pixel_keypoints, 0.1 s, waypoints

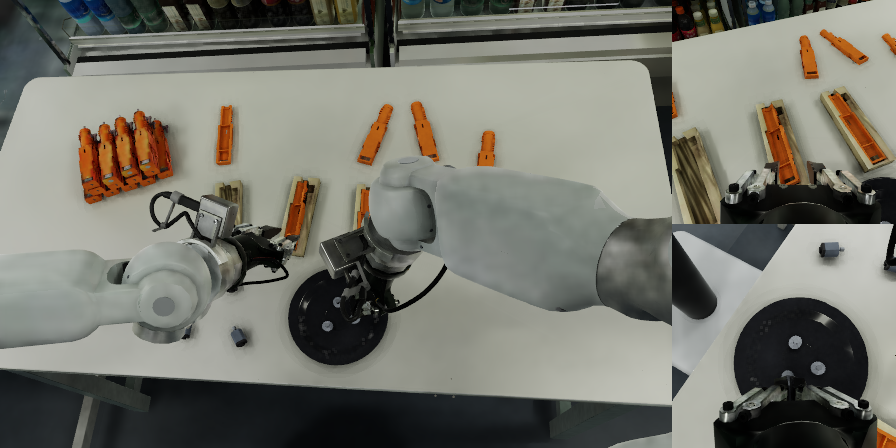R 30 138 882, -18 55 81, -45 -78 43, 5. L -76 17 914, 38 -17 91, 89 34 -31, 33. Camera 872, -13 -43 -90

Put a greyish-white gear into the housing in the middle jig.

R538578500523644501517628499 L391519521454522507437497508
